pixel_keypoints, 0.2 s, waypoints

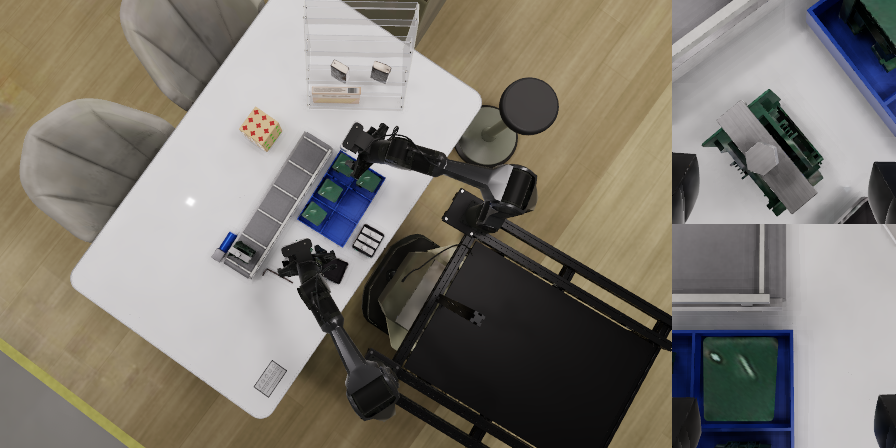R 61 -203 1036, -40 -21 89, 51 -86 3, 69. L -93 88 1074, -20 -34 92, 94 -32 9, 67. Camera 1187, 0 -5 -100

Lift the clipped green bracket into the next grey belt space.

R543394500513414500531369500 L478575501482535499454559497
